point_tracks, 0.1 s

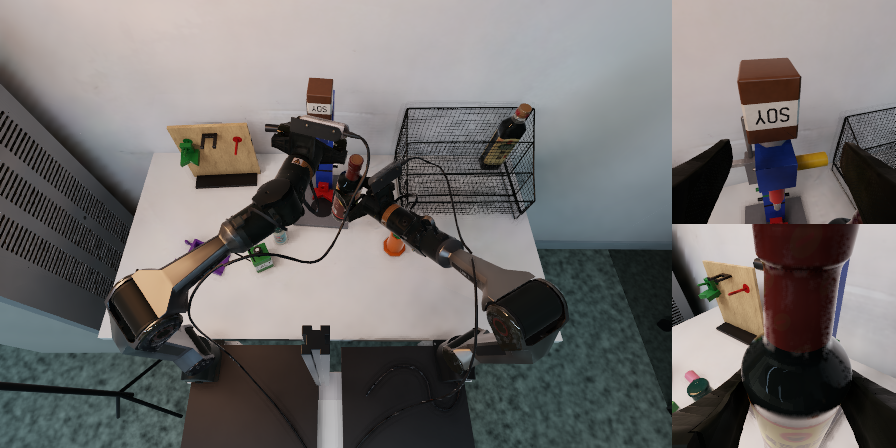R 34 -89 864, -62 -49 61, 77 -55 34, 62. L -33 -192 722, 24 -72 65, 96 26 -8, 80. Camera 965, 2 -46 -89
0: (385.4, 210.7, 0.791)
1: (337.1, 195.9, 0.850)
2: (362.8, 178.5, 0.878)
10: (301.3, 164.4, 0.644)
11: (343.7, 133.8, 0.718)
12: (295.9, 122.1, 0.726)

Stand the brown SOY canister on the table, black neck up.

0: (394.3, 202.7, 0.780)
1: (350.1, 182.4, 0.845)
2: (373.3, 171.2, 0.868)
10: (303.4, 157.0, 0.629)
11: (343.0, 121.3, 0.700)
12: (292.9, 112.8, 0.706)
